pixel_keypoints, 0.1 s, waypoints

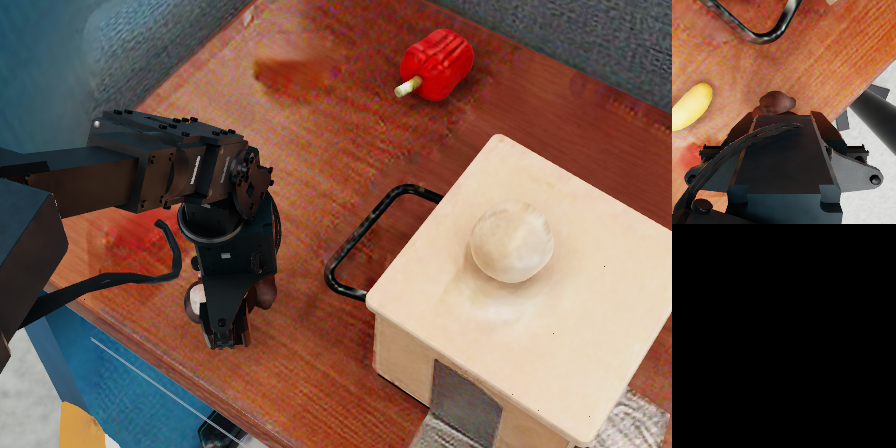R -72 51 688, 1 56 83, 7 83 -55, 43. Camera 638, 0 -57 -82

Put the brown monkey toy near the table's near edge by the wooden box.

R370489514390583510391696515
